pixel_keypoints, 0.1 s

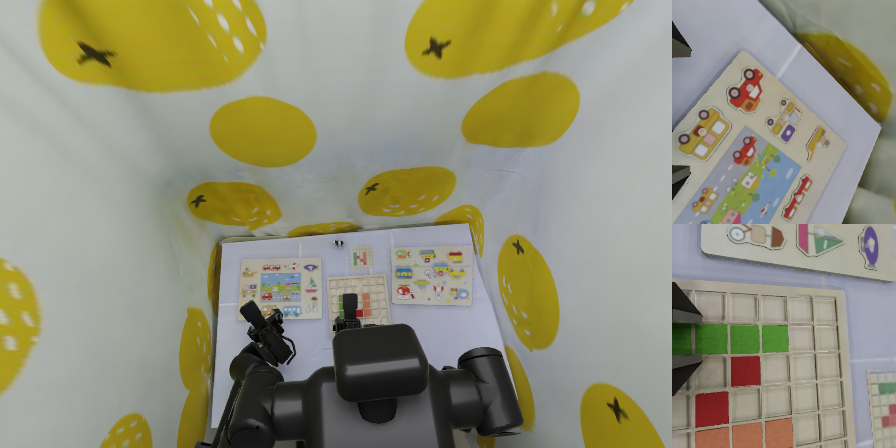R 28 337 1185, -10 0 99, 99 0 10, 24. L -240 321 1130, -34 -6 94, 78 -58 24, 79. Camera 1249, -2 -41 -91

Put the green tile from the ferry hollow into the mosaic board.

R513659501504643501513642500 L434663500442628501415659499
